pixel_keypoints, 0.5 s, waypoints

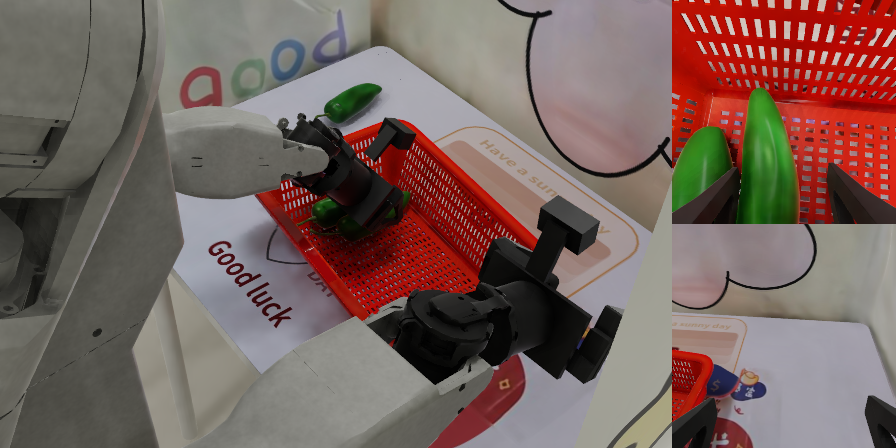R 225 64 795, 71 -14 69, 65 52 -56, 89. L 65 -23 1202, 48 31 82, 61 56 -57, 53. Base. Head 0 61. Camera 870, 0 -72 -70

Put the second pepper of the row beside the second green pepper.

R667645500696556500790655500 L514457507568520508538481505 B500500500
